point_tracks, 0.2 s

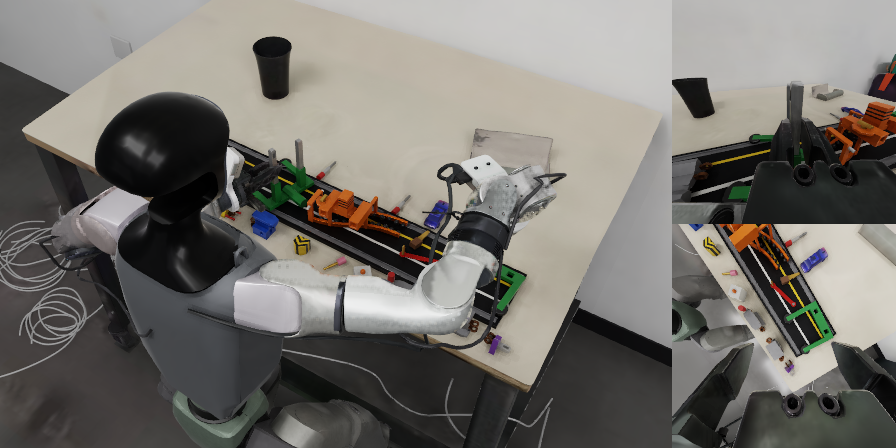R 211 20 1006, -18 35 92, 91 -31 29, 86. L -111 -102 1222, 77 -48 43, 64 56 -53, 10. Camera 923, 0 -68 -73
0: (512.3, 207.5, 0.895)
1: (447.8, 249.3, 0.990)
2: (508.4, 226.7, 1.021)
10: (218.0, 197.7, 1.170)
11: (279.3, 171.3, 1.214)
12: (269.3, 162.7, 1.230)

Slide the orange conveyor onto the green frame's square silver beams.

0: (510.1, 207.8, 0.897)
1: (447.0, 249.3, 0.992)
2: (506.1, 226.7, 1.022)
10: (217.8, 198.5, 1.170)
11: (277.7, 170.9, 1.216)
12: (271.1, 165.0, 1.227)
